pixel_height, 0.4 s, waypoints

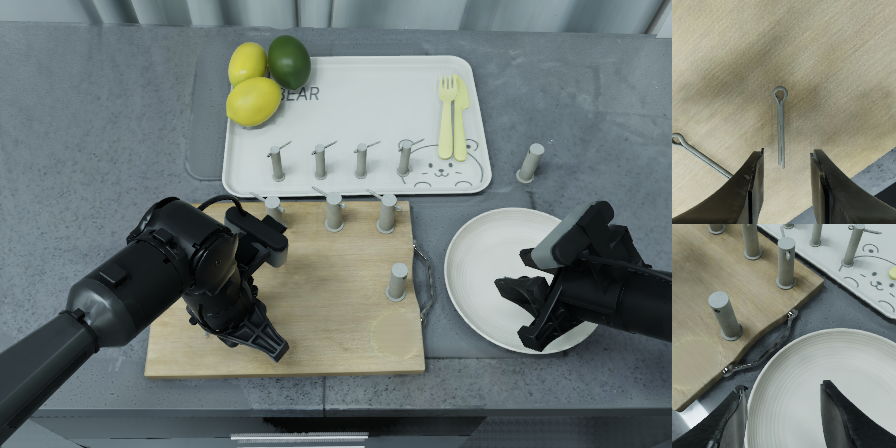R 186 569 277, -53 67 51, 68 -1 73, 37. L -115 650 253, 4 100 5, 77 0 -63, 21. Camera 705, 0 86 51, 100 1 0

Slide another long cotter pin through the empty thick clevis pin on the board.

R520274136500500500501 L240329032496502504492
